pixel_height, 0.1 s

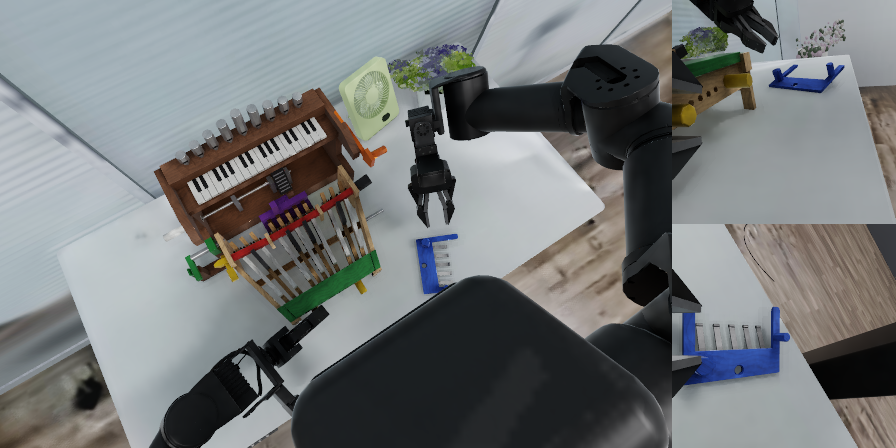R 220 754 257, 25 68 -69, -96 28 -7, 33. L -39 790 50, 69 37 62, -33 93 -19, 33. Camera 848, 0 95 31, 100 0 0

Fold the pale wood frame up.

R437218093500500500501 L318316057500500500495
